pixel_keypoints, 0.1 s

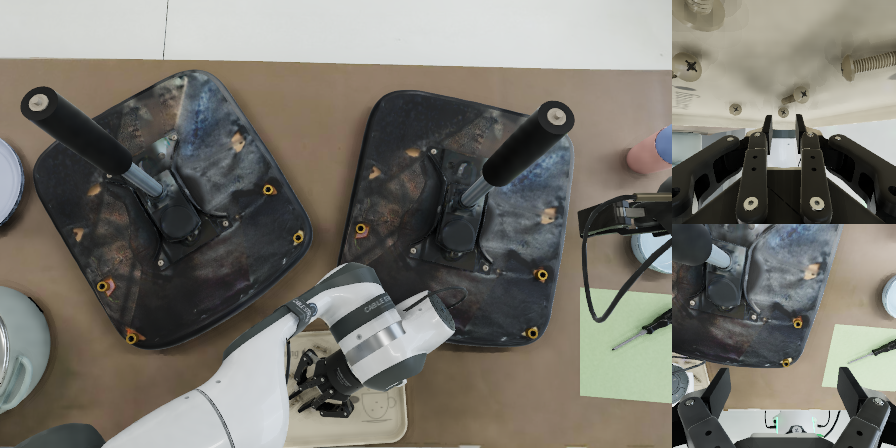R 353 8 540, 0 20 98, 100 -1 0, 88. L -68 331 807, -67 59 46, 61 79 -12, 26. Camera 874, 1 -15 -99

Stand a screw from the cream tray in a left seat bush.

L505722510469775512457748511
